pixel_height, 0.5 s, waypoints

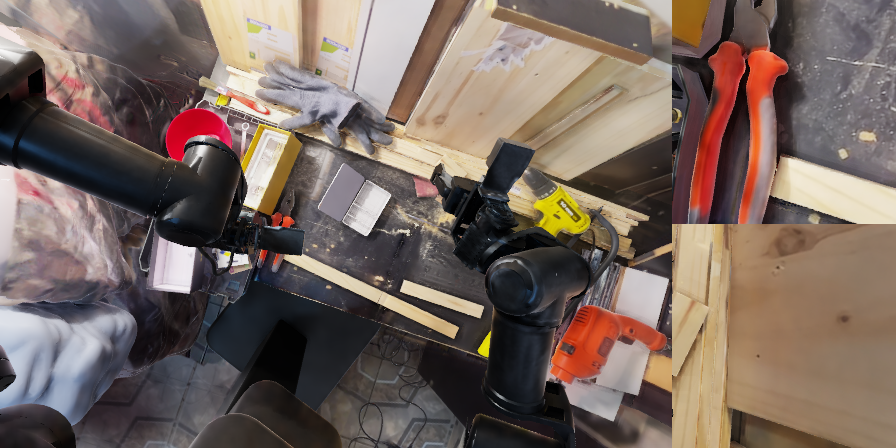R 256 626 106, 16 80 58, 96 0 -27, 81. L -177 682 -8, 0 100 0, -16 0 -99, 21. Camera 718, 1 100 1, 100 -1 0

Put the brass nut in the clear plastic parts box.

R460175092500500500501 L256231016500500500499
